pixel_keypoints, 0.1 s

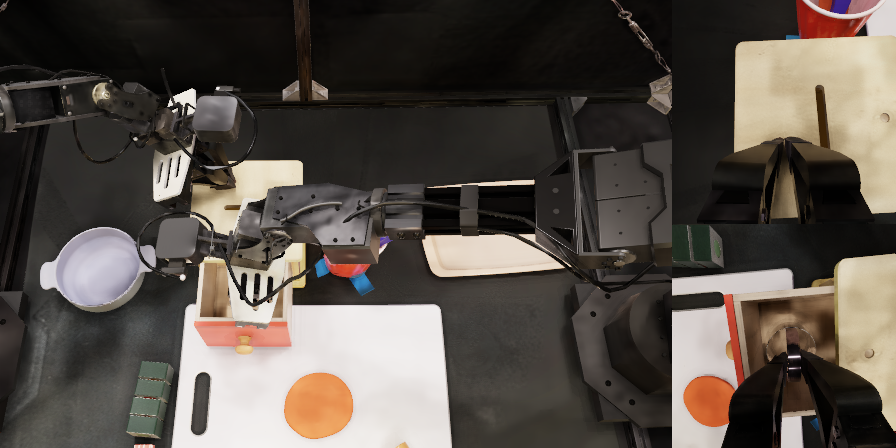R -115 82 812, -30 41 86, 1 -90 44, 11. L -144 -57 856, 57 37 73, -3 90 -44, 0. Camera 866, 2 -44 -90

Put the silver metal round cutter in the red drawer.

R431552516414614519415593513 L325376505392450505393431505
